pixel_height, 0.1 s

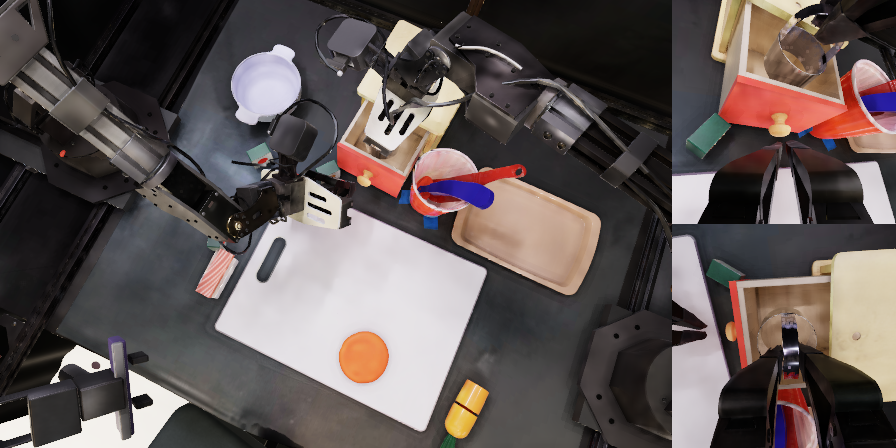R 73 577 284, -19 97 12, 52 0 86, 11. L 18 632 208, 67 59 44, 74 -50 -45, 2. Camera 717, 0 97 23, 100 0 0

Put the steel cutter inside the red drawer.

R388124137500500501489 L348186085500500500501
